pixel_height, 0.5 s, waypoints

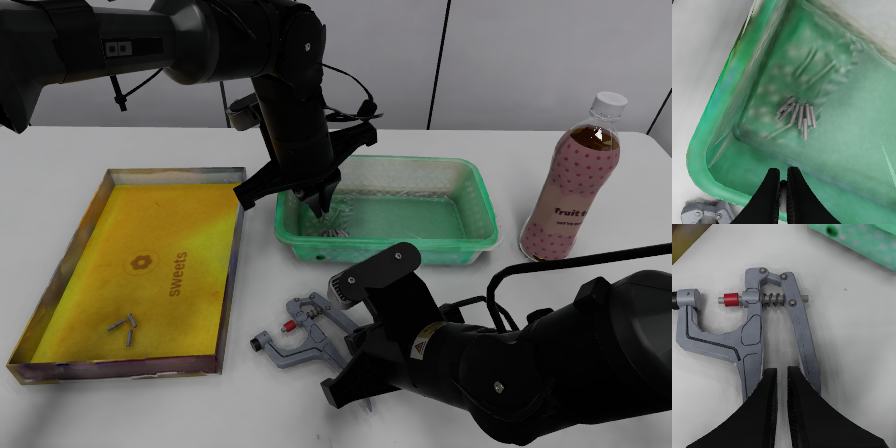R 28 405 256, -41 72 57, 82 1 58, 5. L -18 352 412, 14 97 21, 86 -22 46, 3. Camera 445, 1 68 73, 100 -1 0

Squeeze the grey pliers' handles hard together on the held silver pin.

R362348035500503499499 L335208048507499495497
